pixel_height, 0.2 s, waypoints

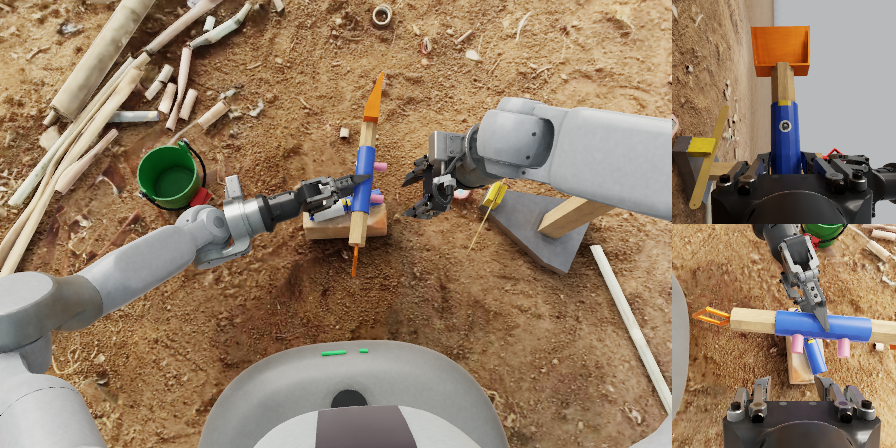R 119 938 294, -36 93 2, 1 -2 100, 49. L 48 963 335, 95 0 32, 0 -100 0, 32. Camera 1255, 0 97 26, 100 0 0

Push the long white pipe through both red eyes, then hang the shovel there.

R426208313501490498501 L363180292501500500468
